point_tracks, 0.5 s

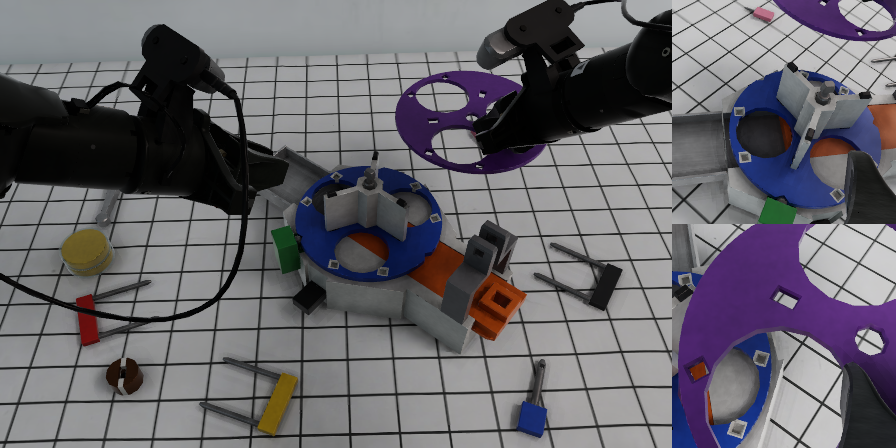R 161 -104 623, -42 3 91, 80 -47 38, 23. L -59 -51 520, 72 0 69, 61 49 -63, 17. Camera 581, -2 -63 -77
0: (582.1, 99.2, 0.514)
1: (476.1, 132.5, 0.615)
2: (505.1, 115.9, 0.632)
10: (136.1, 153.9, 0.437)
11: (279.9, 174.3, 0.508)
12: (257.0, 156.1, 0.532)

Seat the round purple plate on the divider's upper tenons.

0: (526.9, 103.7, 0.482)
1: (426.8, 138.9, 0.582)
2: (439.9, 129.0, 0.591)
10: (136.2, 153.9, 0.437)
11: (280.2, 174.6, 0.508)
12: (256.8, 156.0, 0.532)
